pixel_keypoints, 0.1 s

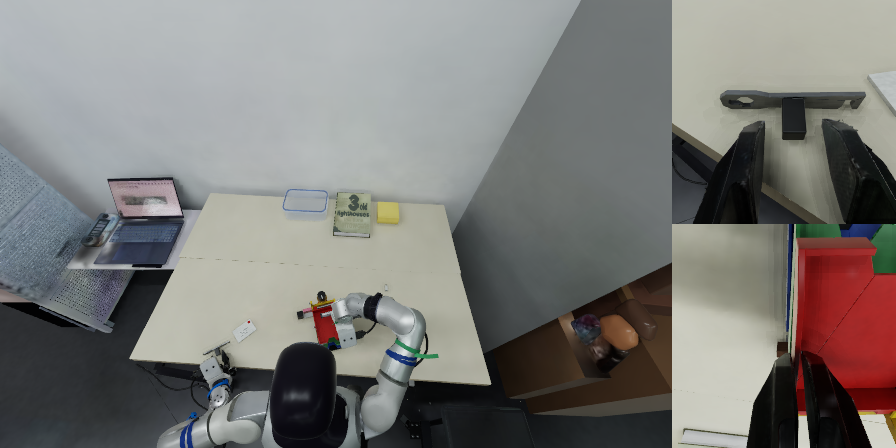R 13 307 901, -3 44 90, -97 21 -14, 2. L -400 447 942, -42 -41 81, 89 -38 26, 30. Camera 1021, -2 -62 -79

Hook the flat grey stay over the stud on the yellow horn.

R506633500506641499502642501 L386740507388689505377698508
